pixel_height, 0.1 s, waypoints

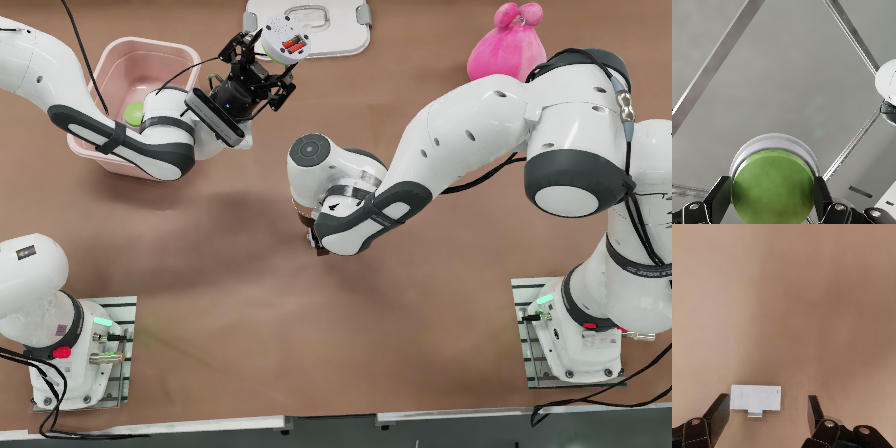R -50 1155 455, 0 100 -4, 17 -4 -98, 64. L -104 738 625, 56 -82 4, 71 46 -54, 66. Camera 1195, -1 92 39, 100 1 0

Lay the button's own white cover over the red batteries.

R318228053504503499501 L277049457500500499461
